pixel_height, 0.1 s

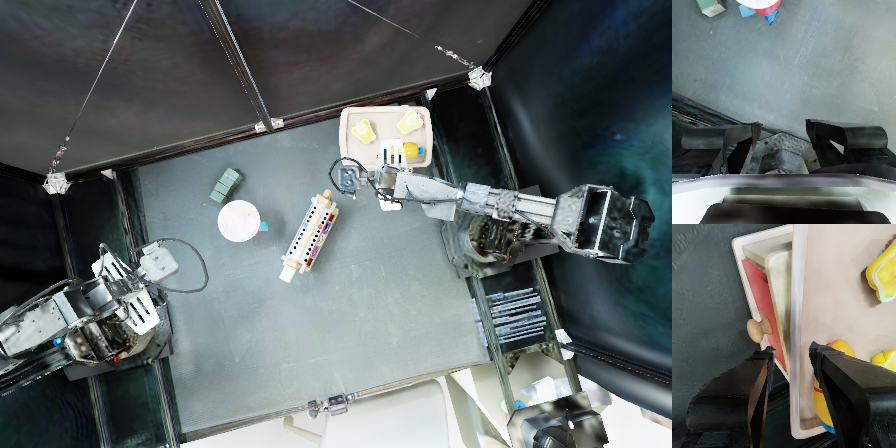R 120 861 211, -4 93 37, -2 -37 93, 20. L -359 749 -58, 8 99 7, 61 0 -79, 39. Camera 1002, 0 100 9, 100 0 0

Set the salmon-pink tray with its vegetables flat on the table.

R387168132499502497501 L155287253500500500501
